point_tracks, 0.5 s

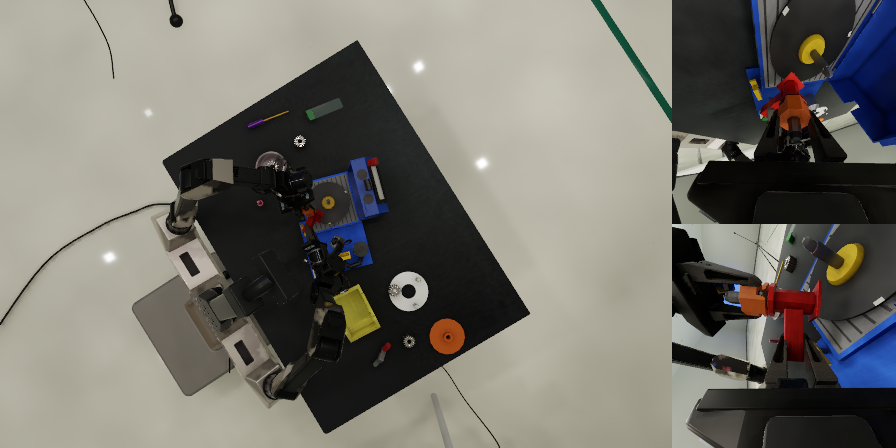R -94 10 1370, -30 -90 32, 42 18 89, 22. L -95 -51 1324, 41 29 87, 88 -37 -29, 38. Camera 1459, 0 -6 -100
0: (318.5, 259.4, 1.331)
1: (305.4, 225.8, 1.351)
2: (311.3, 227.9, 1.389)
10: (288.7, 195.7, 1.220)
11: (314.8, 205.3, 1.315)
12: (299.7, 211.9, 1.332)

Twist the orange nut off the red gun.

0: (318.8, 259.4, 1.332)
1: (307.4, 226.3, 1.362)
2: (310.2, 227.3, 1.380)
10: (286.2, 194.2, 1.202)
11: (307.9, 206.0, 1.303)
12: (302.6, 208.3, 1.309)
